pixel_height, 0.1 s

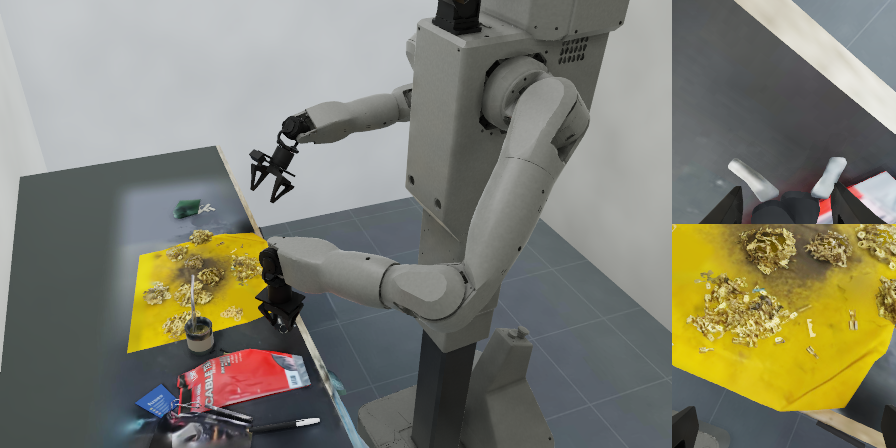R -213 963 1568, -47 76 -45, -69 0 73, 89. L -133 1081 1138, 1 100 -1, 86 -1 -51, 44. Base. Camera 1138, 0 57 83, 100 0 0

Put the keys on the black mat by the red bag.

R264193175500500500500 L280319057501500500483
